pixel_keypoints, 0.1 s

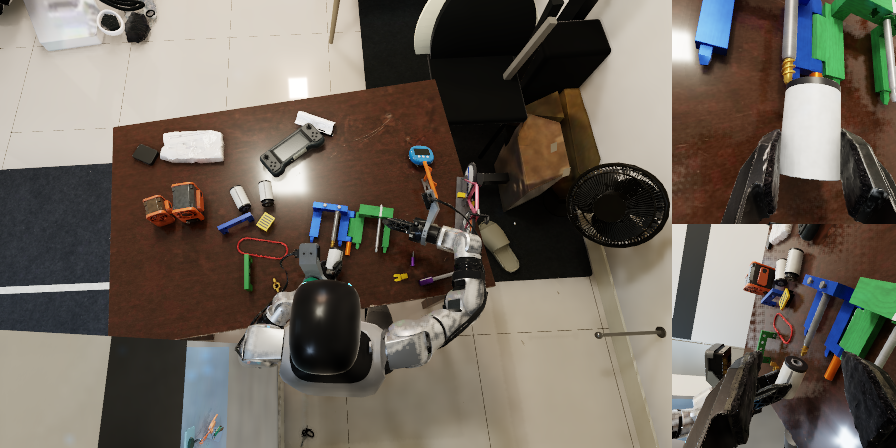R 145 -4 989, -89 -27 36, 35 8 93, 53. L -8 109 1037, 42 -45 79, 89 4 -45, 40. Camera 1078, -1 -31 -95

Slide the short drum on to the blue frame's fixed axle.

R598517500551496496557499503 L476598508499561516493561499
